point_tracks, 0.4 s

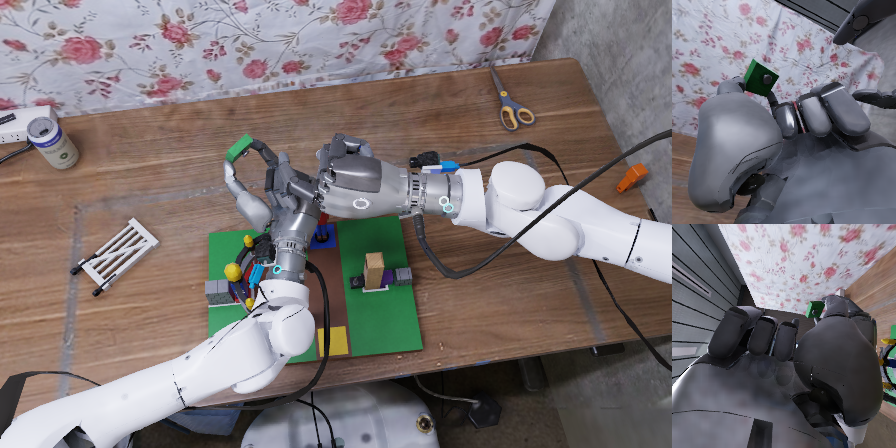R -41 -100 759, -52 -71 47, 76 -13 63, 53, tips -74 -134 226, -70 -200 229, -24 -140 128, -9 -151 127, 10 -155 115. L -147 -106 822, -59 -73 -34, 65 -68 34, 37, tips -69 150 209, -69 198 210, -31 151 116, -11 156 108, 6 158 101. Camera 1037, 0 -45 -89
0: (352.0, 213.3, 0.702)
1: (286.0, 155.3, 0.735)
2: (327.1, 152.7, 0.782)
3: (-0.074, -0.134, 0.226)
4: (-0.070, -0.200, 0.229)
5: (-0.024, -0.140, 0.128)
6: (-0.009, -0.151, 0.127)
7: (0.010, -0.155, 0.115)
10: (289.5, 212.8, 0.862)
11: (254.0, 143.7, 0.831)
12: (227.7, 167.5, 0.812)
13: (-0.069, 0.150, 0.209)
14: (-0.069, 0.198, 0.210)
15: (-0.031, 0.151, 0.116)
16: (-0.011, 0.156, 0.108)
17: (0.006, 0.158, 0.101)

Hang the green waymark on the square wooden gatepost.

0: (352.0, 212.8, 0.702)
1: (284.9, 154.9, 0.734)
2: (328.0, 152.0, 0.783)
3: (-0.073, -0.134, 0.226)
4: (-0.070, -0.199, 0.229)
10: (284.3, 208.9, 0.869)
11: (278.6, 138.3, 0.811)
12: (268.1, 142.6, 0.801)
